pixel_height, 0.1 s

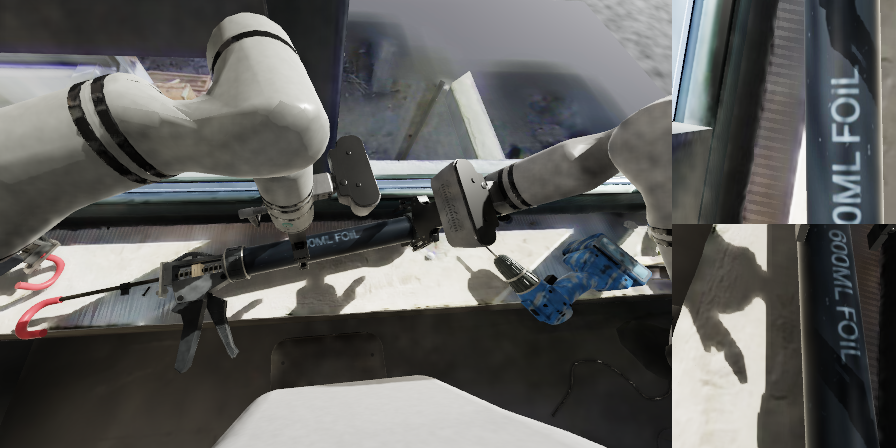R 165 424 183, -36 92 12, -23 -22 95, 64. L -41 426 143, -1 100 2, 23 3 -97, 64. Camera 501, 6 92 40, 100 -6 0

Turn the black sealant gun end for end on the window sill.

R402228070500500500500 L300246068500500500500
